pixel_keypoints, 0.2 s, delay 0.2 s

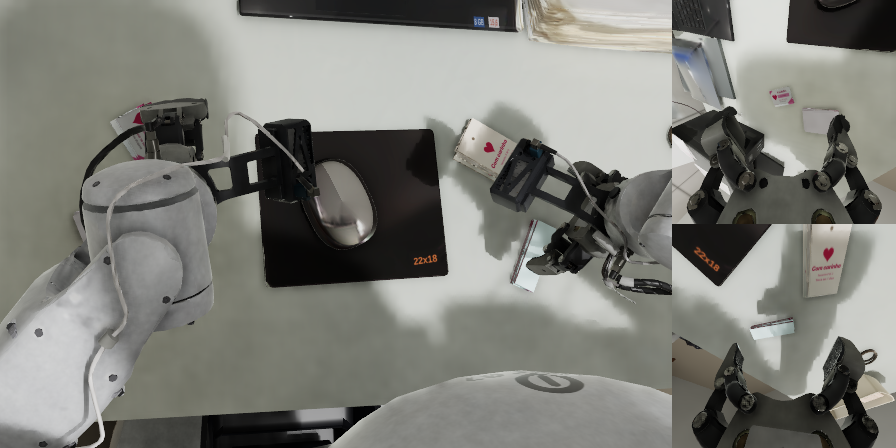R 251 -1 878, -26 4 97, 53 -83 17, 115. L -145 -56 747, -7 -29 96, 10 95 29, 110. Camera 873, 21 -17 -96

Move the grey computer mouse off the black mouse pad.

R774513517701615509733463519 L438435564405511535459349583
